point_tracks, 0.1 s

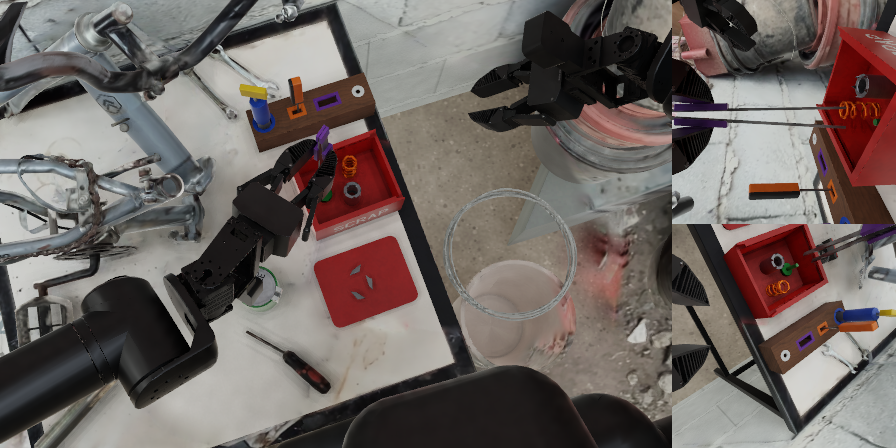R 203 -167 934, -64 8 77, 16 -96 23, 32. L -21 -88 867, 52 -70 49, -84 -52 15, 20. Camera 1041, 0 -23 -97
0: (558.1, 83.6, 0.842)
1: (479.4, 121.6, 0.928)
2: (483.6, 87.2, 0.940)
10: (267.0, 220.8, 0.809)
11: (306.6, 147.9, 0.870)
12: (332.7, 163.6, 0.864)

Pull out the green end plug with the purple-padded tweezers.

0: (558.2, 83.6, 0.842)
1: (479.4, 121.6, 0.928)
2: (483.5, 87.1, 0.940)
10: (265.1, 216.4, 0.791)
11: (306.4, 142.3, 0.851)
12: (331.4, 157.2, 0.846)
